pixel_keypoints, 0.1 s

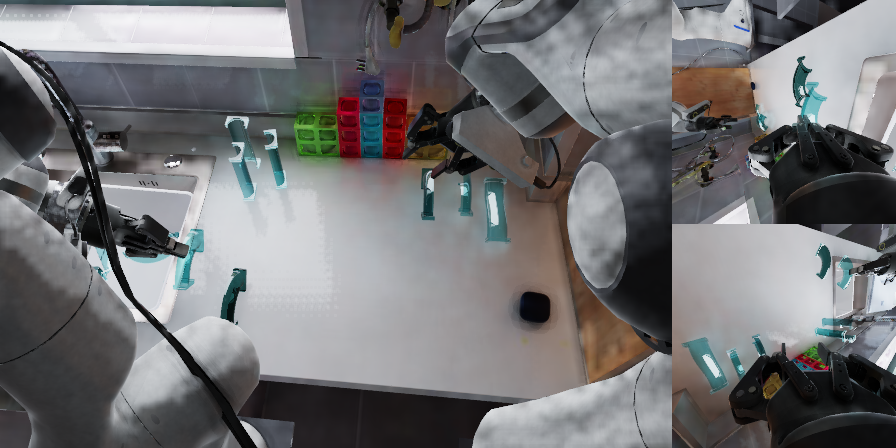R 142 -102 903, -52 41 75, -82 -49 -29, 58. L -274 47 953, 87 33 37, -48 40 78, 5. Camera 1117, -6 -53 -84

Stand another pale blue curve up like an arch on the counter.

R635350499603428500566390499 L281511507349545500352540504
